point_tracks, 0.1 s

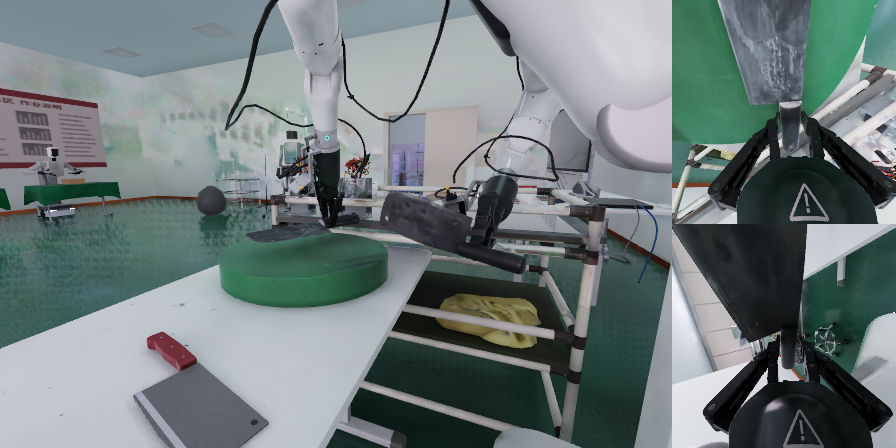R 267 48 592, -53 55 -64, 30 83 47, 31. L -22 -13 961, 1 78 62, -56 -51 65, 38. Camera 306, -2 -98 -19
0: (490.2, 215.5, 0.669)
1: (475.7, 238.4, 0.580)
2: (477.9, 259.7, 0.604)
10: (327.8, 186.4, 0.886)
11: (323.9, 215.2, 0.980)
12: (334.2, 224.7, 0.941)

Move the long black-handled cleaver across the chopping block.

0: (490.3, 215.6, 0.669)
1: (476.5, 245.1, 0.587)
2: (477.4, 253.5, 0.597)
10: (327.5, 185.6, 0.888)
11: (326.8, 217.1, 0.970)
12: (330.3, 220.4, 0.957)
